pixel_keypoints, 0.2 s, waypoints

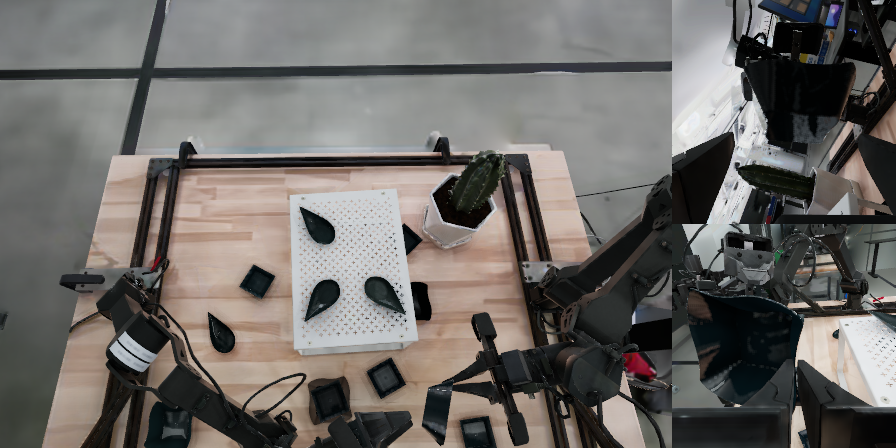R 178 251 621, -96 24 12, -15 -86 49, 1. L 104 298 604, 90 -42 5, 20 53 83, 79. Camera 914, 0 -39 -92

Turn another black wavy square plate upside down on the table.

R691717500615747502611731499 L507838502579791505576777499
